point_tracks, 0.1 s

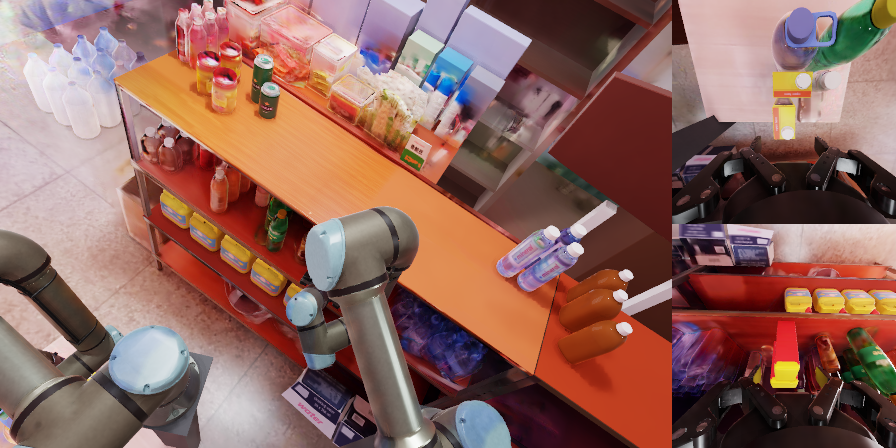R -27 197 1267, 18 -5 98, -82 -56 12, 88. L -819 471 1229, -16 45 88, -78 -61 17, 87. Camera 1730, 26 -55 -79
0: (319.2, 293.6, 1.149)
1: (341.4, 294.8, 1.261)
2: (314.0, 275.6, 1.274)
10: (55.3, 370.4, 1.123)
11: (61.9, 363.6, 1.238)
12: (84.8, 386.6, 1.220)

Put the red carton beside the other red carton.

0: (317.0, 295.9, 1.134)
1: (339.6, 296.8, 1.245)
2: (311.9, 277.3, 1.258)
10: (55.3, 370.4, 1.123)
11: (61.9, 363.6, 1.238)
12: (84.9, 386.7, 1.220)
